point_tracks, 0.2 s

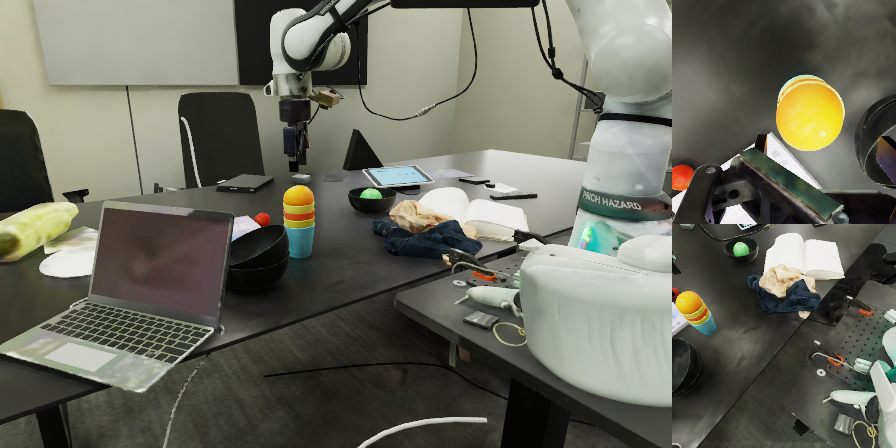R -92 -136 1057, 3 95 31, -14 31 -94, 88. Camera 418, 0 -95 -30
0: (295.6, 118.1, 1.019)
1: (303.2, 164.4, 1.108)
2: (293.6, 172.9, 1.006)

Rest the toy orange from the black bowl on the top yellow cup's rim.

0: (297.9, 115.9, 1.015)
1: (304.6, 163.0, 1.102)
2: (295.7, 170.6, 0.999)
